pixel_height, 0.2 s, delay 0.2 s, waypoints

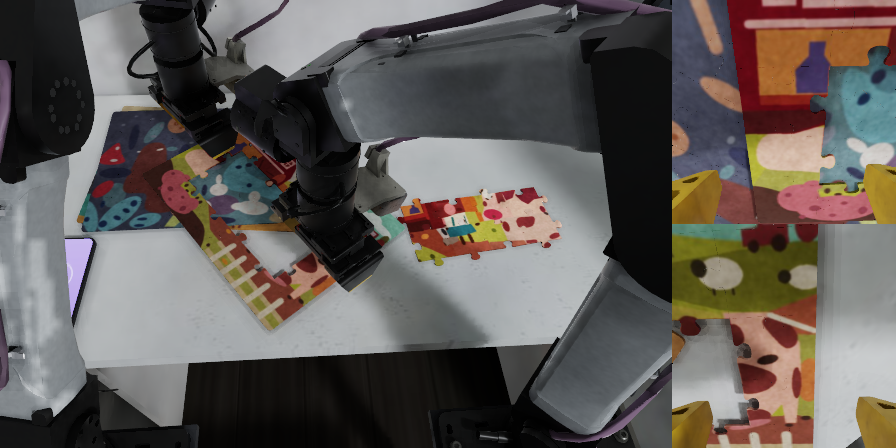R 1 485 290, 0 100 2, 64 1 -77, 73. L -177 487 481, 0 100 -1, 67 0 -74, 74. Camera 539, 2 83 56, 100 -3 0

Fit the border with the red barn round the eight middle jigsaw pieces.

R320250055501500502501 L200132056501499500501
